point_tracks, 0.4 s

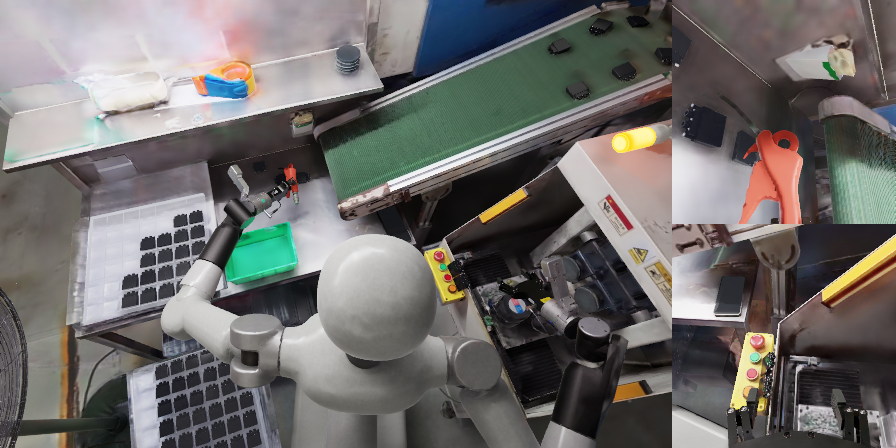R 500 153 1025, -25 -41 88, 95 -30 13, 69. L -163 -139 1318, 54 -43 72, 48 -55 -68, 21. Camera 1224, -1 -47 -88
0: (545.5, 303.9, 0.920)
1: (499.3, 283.2, 1.019)
2: (527.3, 273.1, 1.031)
10: (268.8, 198.3, 1.231)
11: (293.3, 182.1, 1.304)
12: (288.8, 189.2, 1.332)

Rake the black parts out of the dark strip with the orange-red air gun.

10: (253.3, 179.2, 1.206)
11: (276.6, 164.5, 1.287)
12: (274.7, 168.4, 1.300)
